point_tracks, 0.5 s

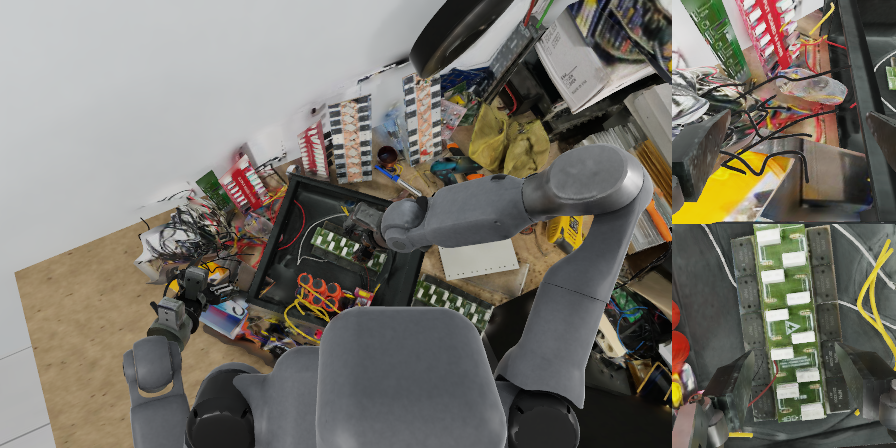R 57 55 1217, -27 18 95, 41 -87 28, 58. L -267 88 1115, 22 -57 79, 96 27 -8, 88. Camera 1267, -1 -32 -95
0: (375.0, 238.7, 1.103)
1: (352.4, 259.7, 1.206)
2: (364.7, 232.6, 1.228)
10: (196.7, 298.0, 1.020)
11: (242.4, 268.5, 1.111)
12: (198.2, 255.6, 1.120)

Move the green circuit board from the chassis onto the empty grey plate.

0: (371.1, 240.2, 1.128)
1: (348.9, 260.9, 1.230)
2: (361.0, 234.1, 1.252)
